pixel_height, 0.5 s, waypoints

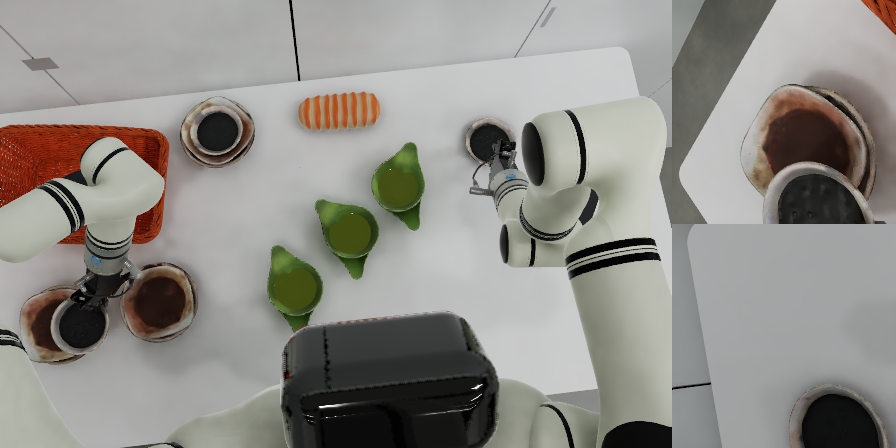R 266 961 324, 10 79 61, -12 61 -78, 22. L -363 934 82, -36 85 -38, 59 53 61, 6. Camera 1032, 0 98 21, 100 0 0

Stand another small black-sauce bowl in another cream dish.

R497157071500500500499 L070308092500520501494
